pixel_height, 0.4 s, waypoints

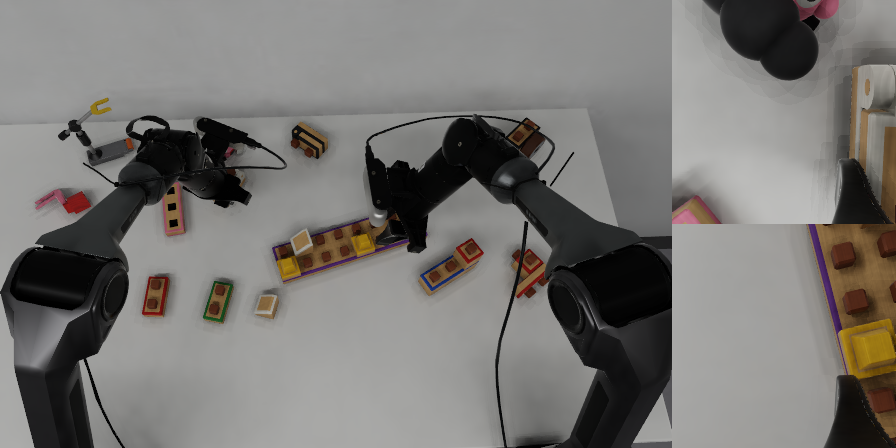R 75 763 356, -46 88 -11, -12 6 99, 35. L -191 829 453, 11 97 23, 90 0 -44, 31. Camera 853, 0 90 43, 100 -1 0

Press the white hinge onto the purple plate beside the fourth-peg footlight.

R389229108492534496503 L234179084501512501489
